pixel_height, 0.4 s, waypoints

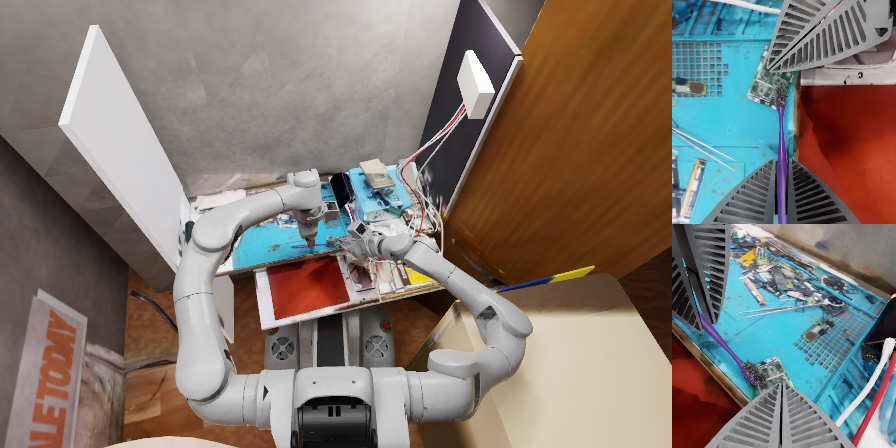R 38 1199 683, -52 70 48, 57 -13 81, 0. L -70 1170 652, 0 100 0, 26 0 -96, 9. Camera 1267, 1 85 53, 100 -2 0

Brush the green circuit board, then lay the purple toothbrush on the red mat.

R341241066499502500500 L311239093501501499491
